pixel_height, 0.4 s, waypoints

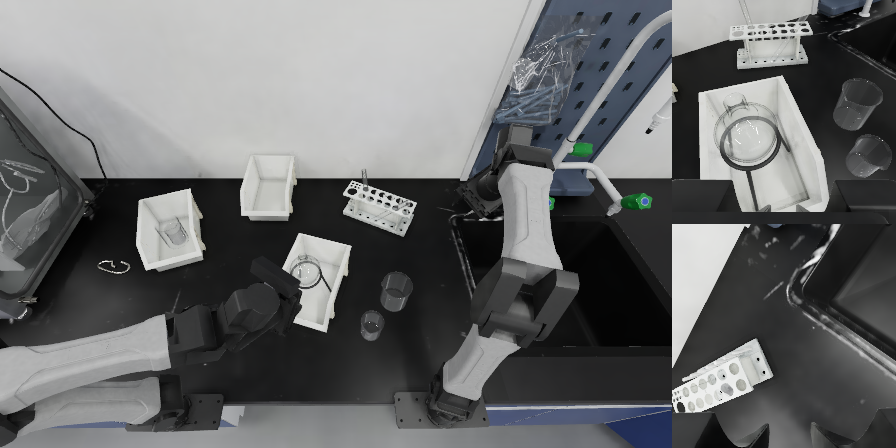R 304 584 512, 7 88 48, 57 36 -74, 36. L -95 653 290, 49 54 69, 82 -1 -58, 21. Camera 812, 0 78 62, 100 0 0

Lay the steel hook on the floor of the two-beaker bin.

R434191204490526525499 L227297134503461501501
